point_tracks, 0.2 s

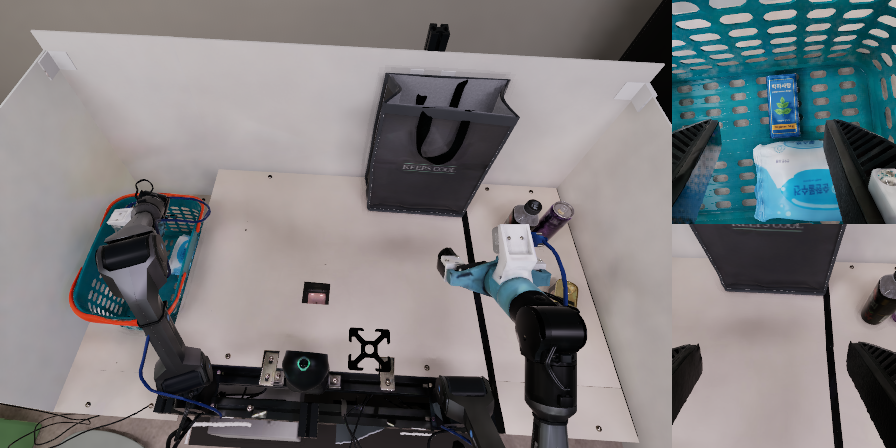R 265 58 701, -3 -31 95, 100 1 3, 96. L -530 68 1063, -42 46 78, 16 -81 57, 68. Camera 1084, 3 -53 -85
0: (507.0, 284.8, 0.587)
1: (447.0, 255.0, 0.700)
2: (507.8, 255.3, 0.703)
10: (151.1, 228.9, 0.969)
11: (156.4, 235.3, 1.088)
12: (142.7, 261.4, 1.038)

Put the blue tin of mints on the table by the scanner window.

10: (156.1, 236.8, 1.023)
11: (159.5, 242.2, 1.141)
12: (148.4, 268.3, 1.090)
